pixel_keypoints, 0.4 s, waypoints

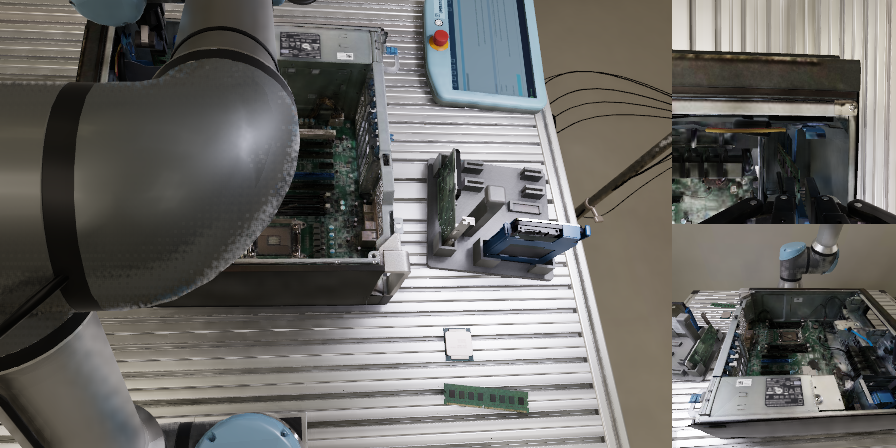R -270 -277 856, -11 33 94, -3 -95 32, 12. Camera 865, 12 -39 -91

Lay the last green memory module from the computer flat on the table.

R309155512325248511326226509
